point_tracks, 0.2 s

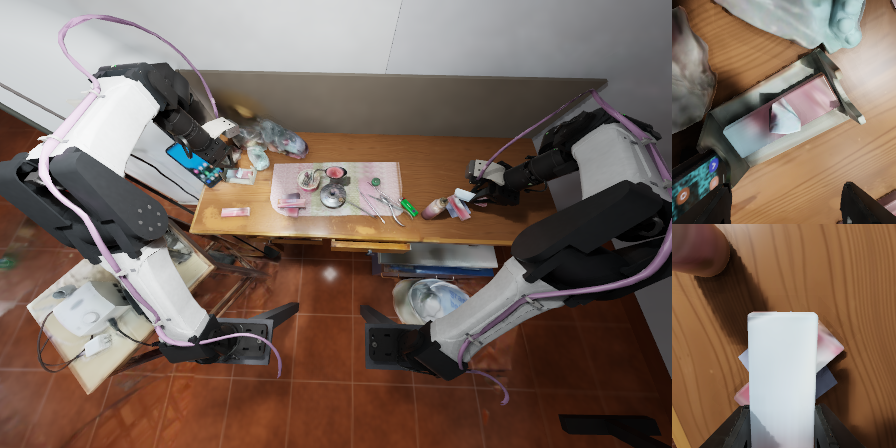R 400 -80 539, -26 24 93, 34 -88 32, 27. L -337 -191 566, 8 21 97, 82 54 -18, 48. Camera 579, 0 -31 -95
0: (525.8, 175.7, 0.427)
1: (474.6, 202.9, 0.531)
2: (476.2, 189.2, 0.546)
10: (191.0, 133.4, 0.449)
11: (232.3, 166.0, 0.559)
12: (216.2, 155.2, 0.572)

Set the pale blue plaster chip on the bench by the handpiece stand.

0: (529.1, 158.9, 0.391)
1: (474.4, 190.8, 0.498)
2: (475.7, 177.4, 0.511)
10: (191.1, 133.5, 0.449)
11: (232.3, 166.1, 0.560)
12: (216.2, 155.3, 0.572)
